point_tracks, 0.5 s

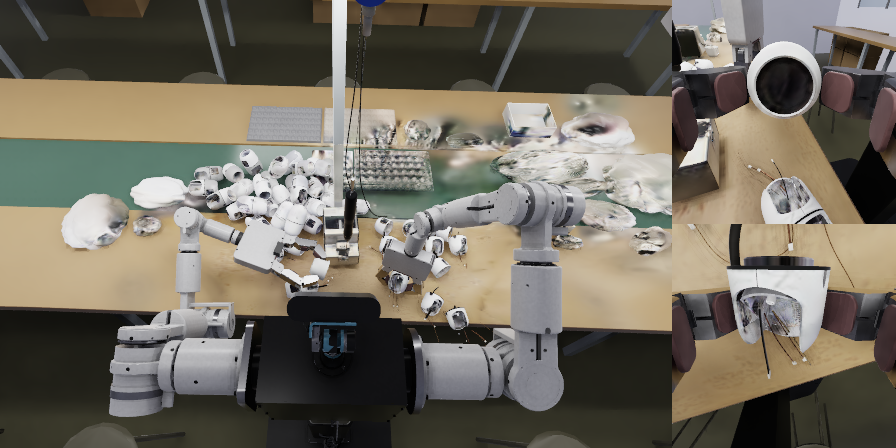R 228 231 1494, -2 52 85, 90 37 -21, 42. L -49 152 1346, 94 35 5, -28 82 -50, 47. Camera 1415, 2 -52 -85
0: (402.7, 272.8, 1.392)
1: (389.8, 283.0, 1.500)
2: (405.5, 289.9, 1.487)
10: (287.6, 257.1, 1.341)
11: (318.4, 278.4, 1.329)
12: (324.4, 260.8, 1.363)

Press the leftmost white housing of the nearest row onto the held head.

0: (403.8, 266.6, 1.349)
1: (391.5, 277.9, 1.457)
2: (404.8, 282.8, 1.448)
10: (287.6, 257.1, 1.340)
11: (319.1, 276.3, 1.333)
12: (323.7, 262.9, 1.359)
